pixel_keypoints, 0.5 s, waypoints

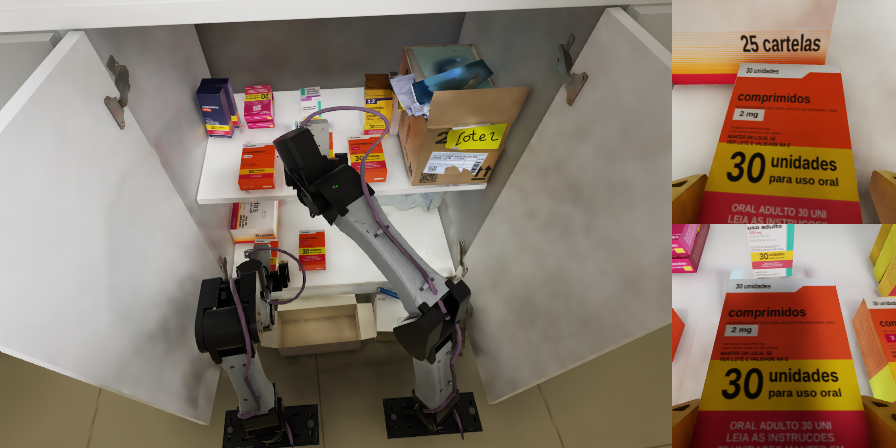R -41 -129 769, -3 -41 91, 100 -6 0, 72. L -200 117 1031, -7 -41 91, 100 -7 4, 83. Camera 938, -1 -57 -82

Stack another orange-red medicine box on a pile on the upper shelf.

R477438532458415528497410528 L426600505447562505414566505
